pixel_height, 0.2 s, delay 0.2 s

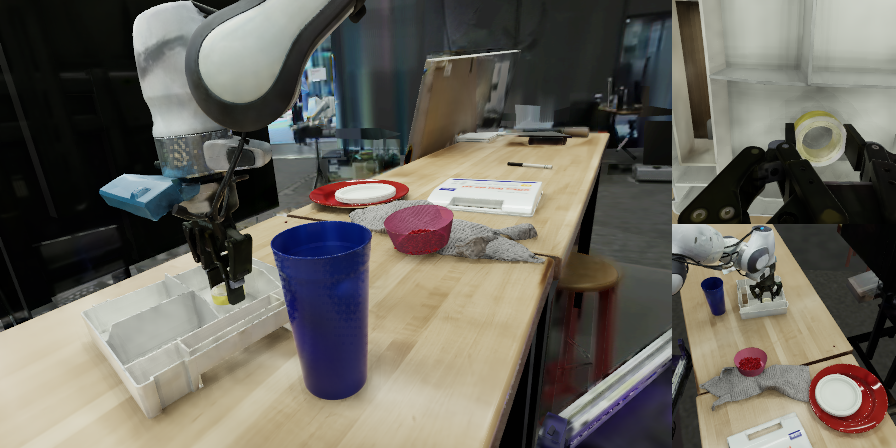R -171 242 464, 1 100 0, -72 1 69, 45. Camera 268, -3 32 95, 100 8 0

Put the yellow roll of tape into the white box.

R222298016500501501512
